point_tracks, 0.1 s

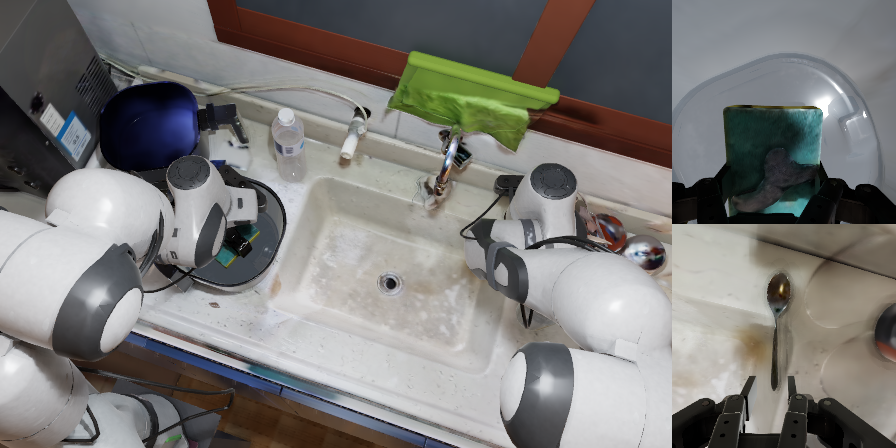R 374 51 1194, 12 34 93, 99 6 -15, 32. L -233 36 1238, 2 35 94, 75 62 -24, 70. Camera 1193, 0 -37 -93
0: (523.8, 229.7, 1.082)
1: (500.1, 247.5, 1.198)
2: (525.7, 249.0, 1.190)
10: (217.9, 221.4, 1.125)
11: (244.2, 253.5, 1.227)
12: (215.1, 227.8, 1.249)

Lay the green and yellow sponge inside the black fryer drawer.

0: (523.8, 229.8, 1.081)
1: (500.3, 247.6, 1.197)
2: (525.6, 249.1, 1.190)
10: (219.6, 222.6, 1.132)
11: (239.2, 249.2, 1.238)
12: (223.4, 234.8, 1.251)
